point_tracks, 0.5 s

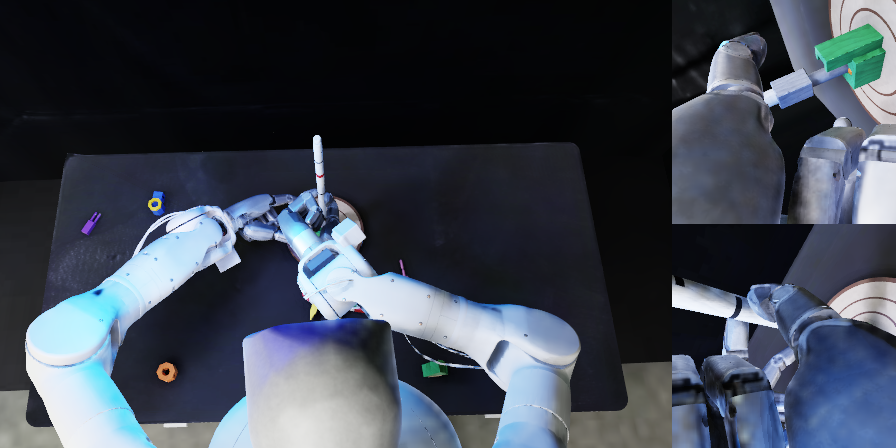R -27 -53 1111, 31 -76 56, 94 32 -9, 11, tips -42 -85 197, -42 -103 197, -26 -75 100, -5 -78 94, 13 -85 83. L -75 9 1225, 86 39 33, 2 -67 75, 78, tips -54 54 199, -55 144 199, -25 76 99, -4 79 94, 15 84 84. Camera 1231, -1 -36 -93
0: (298.9, 245.9, 1.043)
1: (313.5, 192.6, 1.112)
2: (329.2, 197.9, 1.109)
3: (-0.042, -0.085, 0.197)
4: (-0.042, -0.103, 0.197)
5: (-0.026, -0.075, 0.100)
6: (-0.005, -0.078, 0.094)
7: (0.013, -0.085, 0.083)
10: (245.9, 205.2, 1.185)
11: (300.7, 213.0, 1.261)
12: (297.7, 245.1, 1.188)
13: (-0.054, 0.054, 0.199)
14: (-0.055, 0.144, 0.199)
15: (-0.025, 0.076, 0.099)
16: (-0.004, 0.079, 0.094)
17: (0.015, 0.084, 0.084)

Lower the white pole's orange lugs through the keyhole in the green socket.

0: (305.5, 247.7, 1.041)
1: (316.5, 193.7, 1.110)
2: (327.0, 196.2, 1.109)
3: (-0.043, -0.084, 0.197)
10: (245.9, 205.3, 1.185)
11: (300.8, 212.8, 1.262)
12: (297.7, 245.5, 1.187)
